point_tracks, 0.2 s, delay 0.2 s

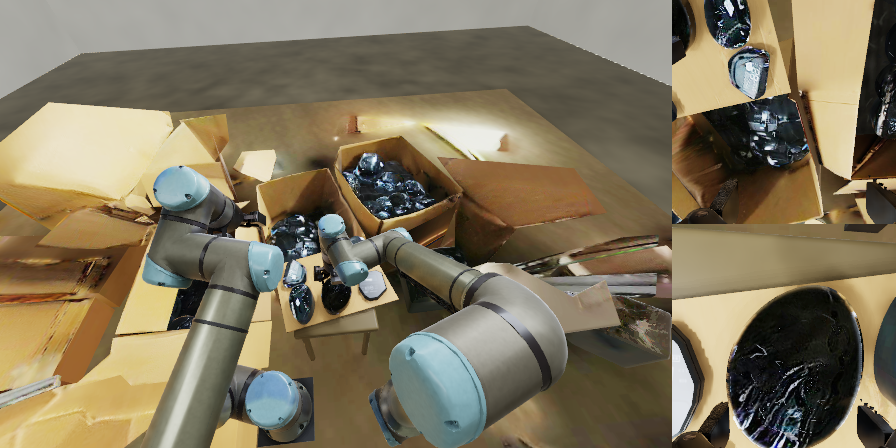R 0 208 953, 3 66 75, -99 14 -8, 87. L -257 10 728, -1 22 98, -100 9 -3, 87. Camera 1306, -3 -66 -75
0: (334.7, 263.4, 0.863)
1: (350.4, 279.2, 0.957)
2: (321.2, 283.8, 0.948)
10: (226.2, 216.8, 0.611)
11: (223.9, 229.1, 0.727)
12: (262.8, 225.8, 0.730)

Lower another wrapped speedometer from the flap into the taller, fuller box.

0: (334.7, 267.7, 0.861)
1: (350.7, 283.4, 0.954)
2: (321.3, 287.9, 0.946)
10: (226.2, 216.8, 0.611)
11: (223.8, 229.1, 0.727)
12: (262.9, 225.8, 0.730)
